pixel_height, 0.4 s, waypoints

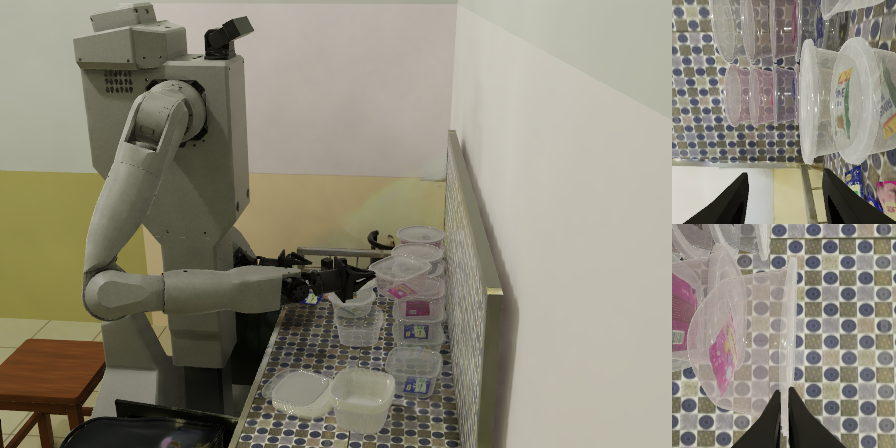R 90 719 1589, 93 0 37, 0 -100 0, 5. L -87 869 1955, 98 0 -19, 0 100 0, 46. Camera 996, 0 34 94, 100 0 0

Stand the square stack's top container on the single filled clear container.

R371266299499499500495 L309270128501500501501
